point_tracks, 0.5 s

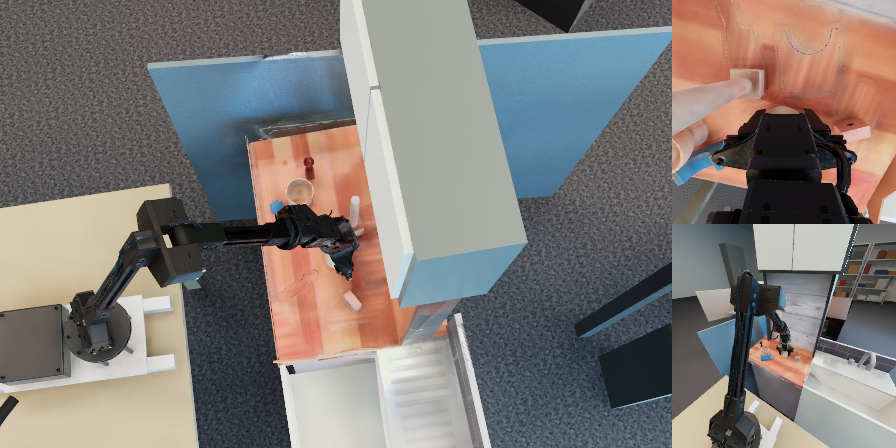R 4 48 1287, 13 23 96, 41 87 -27, 40. Camera 1272, 0 -30 -95
0: (327.9, 237.7, 1.172)
1: (330.5, 237.5, 1.296)
2: (346.2, 271.4, 1.279)

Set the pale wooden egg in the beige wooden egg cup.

0: (305.8, 205.2, 1.136)
1: (304.8, 214.6, 1.257)
2: (321.3, 241.2, 1.245)
